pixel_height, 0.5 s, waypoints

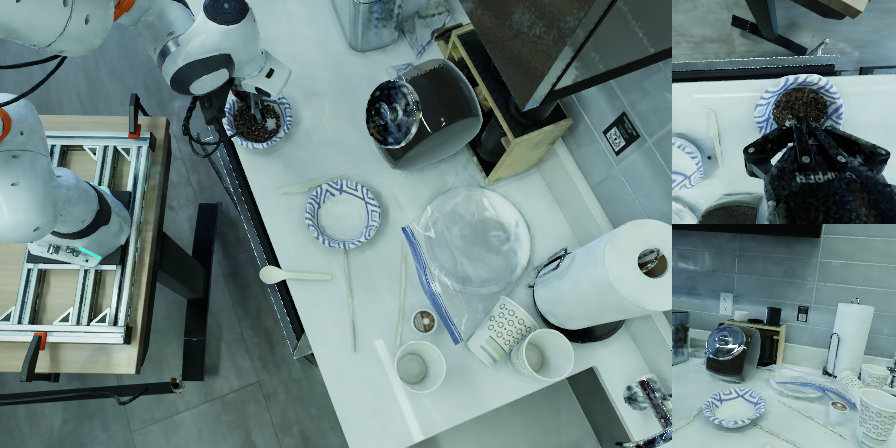R -175 1030 570, -1 100 0, -32 0 95, 8. Camera 1071, 0 95 30, 100 0 0

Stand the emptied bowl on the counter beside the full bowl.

R264118079482491489514
